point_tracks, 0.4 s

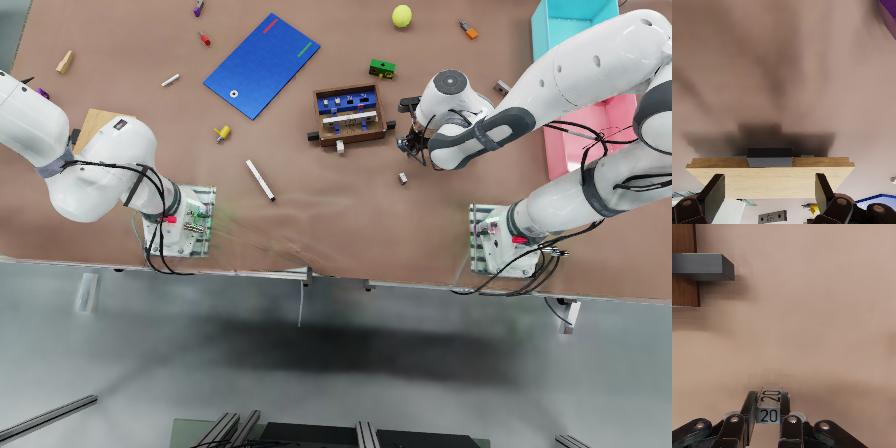R 246 -230 1061, -1 22 97, 99 -14 4, 20. L -887 -305 1036, 69 29 66, 19 -96 22, 73. Camera 1035, 0 -22 -98
0: (423.3, 133.3, 0.944)
1: (407.1, 152.6, 1.060)
2: (419.4, 151.0, 1.062)
10: (-2.1, 105.5, 0.956)
11: (56.1, 112.4, 1.046)
12: (44.9, 139.3, 1.025)

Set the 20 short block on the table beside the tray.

0: (426.1, 135.3, 0.946)
1: (413.1, 153.4, 1.063)
2: (419.3, 152.6, 1.064)
10: (-2.1, 105.6, 0.956)
11: (56.2, 112.4, 1.046)
12: (44.8, 139.4, 1.025)
